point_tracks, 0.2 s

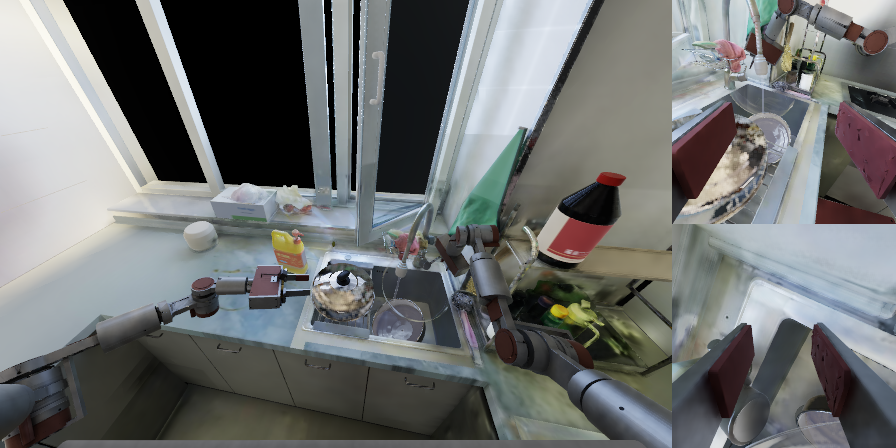R 481 176 955, 26 47 84, 29 80 -53, 36. L -97 194 697, 98 4 19, 16 42 -90, 62. Base. Camera 1034, -3 -82 -58
0: (451.1, 254.7, 0.854)
1: (442.6, 258.7, 0.970)
2: (449.7, 270.1, 0.940)
10: (266.4, 285.2, 0.674)
11: (306.0, 293.6, 0.661)
12: (305.1, 276.5, 0.734)
base: (0.000, 0.000, 0.000)

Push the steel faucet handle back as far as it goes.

0: (451.0, 254.6, 0.854)
1: (442.6, 258.8, 0.970)
2: (449.7, 270.2, 0.940)
10: (266.5, 285.2, 0.674)
11: (306.1, 293.7, 0.661)
12: (305.2, 276.5, 0.734)
